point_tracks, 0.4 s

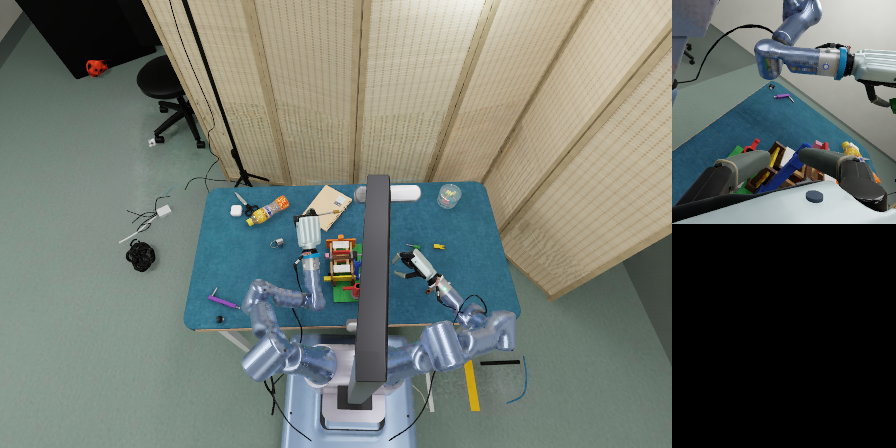R 209 157 1252, -97 24 11, -25 -97 -8, 23, tips -6 73 133, -4 120 140, -12 86 85, -30 86 81, -49 91 78. L -105 -27 1284, -22 -49 85, 9 -87 -48, 13, tips -8 76 132, -6 115 139, 5 86 85, 23 87 81, 41 93 78. Camera 1403, -1 -49 -87
0: (427.4, 260.0, 1.239)
1: (395.6, 273.3, 1.254)
2: (392.8, 261.9, 1.251)
3: (-0.006, 0.073, 0.133)
4: (-0.004, 0.120, 0.140)
5: (-0.012, 0.086, 0.085)
6: (-0.030, 0.086, 0.081)
7: (-0.049, 0.091, 0.078)
10: (312.9, 233.3, 1.182)
11: (307.8, 212.7, 1.276)
12: (307.4, 220.6, 1.292)
13: (-0.008, 0.076, 0.132)
14: (-0.006, 0.115, 0.139)
15: (0.005, 0.086, 0.085)
16: (0.023, 0.087, 0.081)
17: (0.041, 0.093, 0.078)

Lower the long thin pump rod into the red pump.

0: (425.2, 260.9, 1.256)
1: (394.1, 274.5, 1.252)
2: (391.6, 261.2, 1.248)
10: (322.2, 232.4, 1.169)
11: (318.2, 209.6, 1.257)
12: (316.9, 214.1, 1.268)
